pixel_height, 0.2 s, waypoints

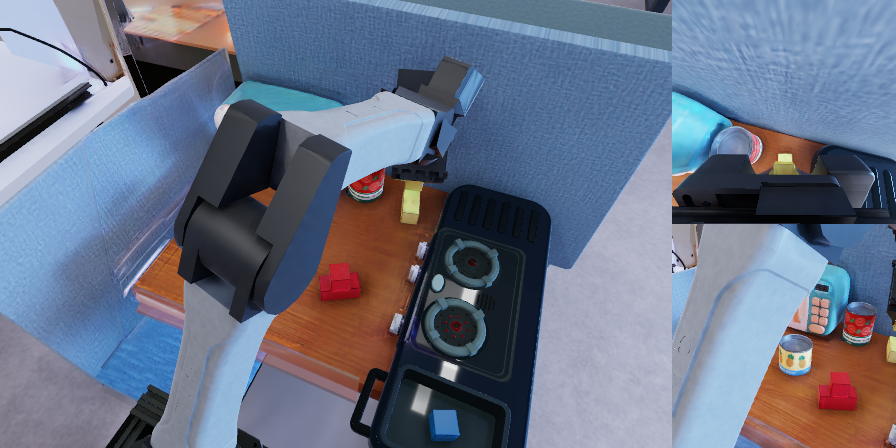R 130 510 499, 12 73 67, 99 -2 -15, 25. Camera 592, 0 79 62, 100 0 0

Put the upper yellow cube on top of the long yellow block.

R412186067498500501489
